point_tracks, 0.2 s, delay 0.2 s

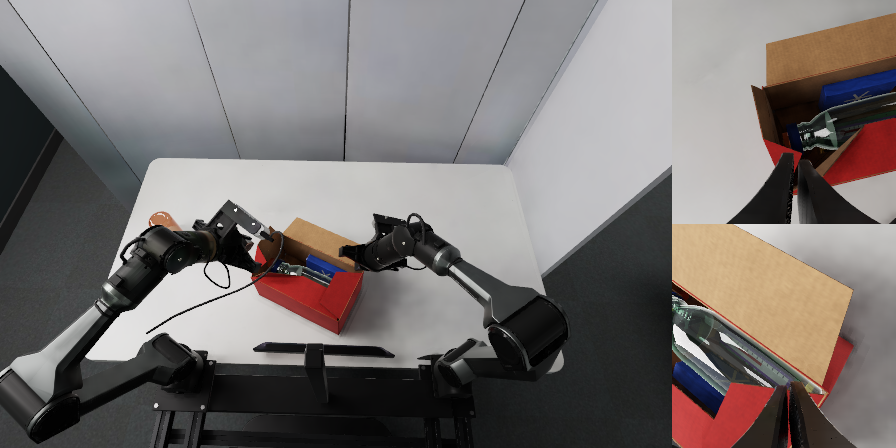R 57 97 900, -40 32 86, 91 20 35, 0. L -189 42 793, 34 1 94, 81 51 -30, 0. Camera 978, 0 -51 -86
0: (385.0, 251.5, 0.797)
1: (355.8, 263.8, 0.897)
2: (363.2, 265.1, 0.904)
10: (209.5, 246.1, 0.680)
11: (250.1, 246.1, 0.790)
12: (243.1, 241.1, 0.795)

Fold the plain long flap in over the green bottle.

0: (409.0, 248.2, 0.826)
1: (376.5, 259.1, 0.924)
2: (383.1, 262.5, 0.930)
